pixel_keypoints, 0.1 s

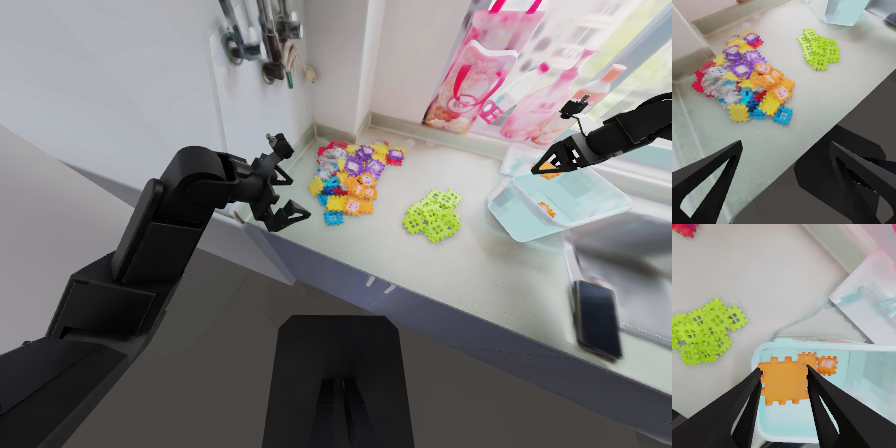R 514 -138 461, -10 24 97, 95 -26 17, 48. L -85 -57 401, 63 7 77, 46 77 -44, 99. Base. Camera 482, 1 -51 -86

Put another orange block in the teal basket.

R810394505716434513735427506 L403440500471492500451433500 B500500499
